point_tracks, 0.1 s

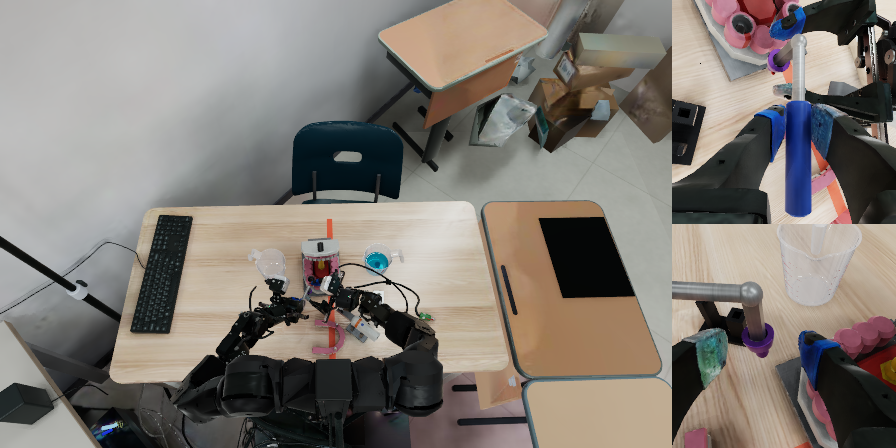R -79 203 1253, -90 -12 43, 33 -82 46, 44. L -101 225 1195, 54 -12 83, 84 11 -53, 16. Camera 1295, 1 -49 -87
0: (345.7, 298.9, 1.202)
1: (305.9, 300.6, 1.238)
2: (313.6, 281.6, 1.268)
10: (273.4, 314.4, 1.096)
11: (306.0, 303.0, 1.186)
12: (296.2, 300.5, 1.205)

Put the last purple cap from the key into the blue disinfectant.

0: (345.6, 298.6, 1.202)
1: (308.4, 293.8, 1.248)
2: (310.7, 287.9, 1.257)
10: (273.4, 314.4, 1.096)
11: (303.8, 302.5, 1.190)
12: (298.3, 301.0, 1.201)
